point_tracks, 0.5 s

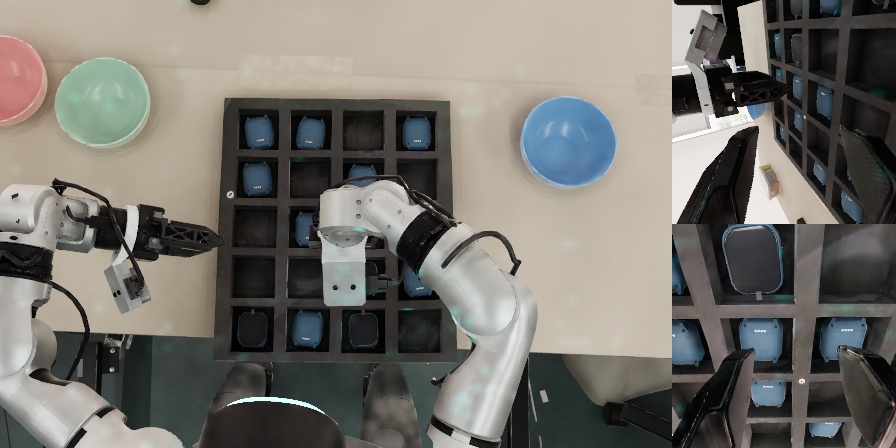R 10 20 921, 1 18 98, -100 -2 2, 48. L -152 24 865, 88 16 45, -47 14 87, 48. Camera 987, 0 -22 -97
0: (343.9, 222.2, 0.803)
1: (370.7, 240.1, 0.920)
2: (317.6, 239.1, 0.922)
10: (106.2, 228.6, 0.811)
11: (200.0, 247.7, 0.895)
12: (218.1, 241.0, 0.836)

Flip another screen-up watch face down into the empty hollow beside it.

0: (359.9, 245.2, 0.808)
1: (384.0, 262.8, 0.925)
2: (330.5, 262.8, 0.925)
10: (106.4, 228.7, 0.812)
11: (200.1, 247.8, 0.895)
12: (218.3, 241.2, 0.836)
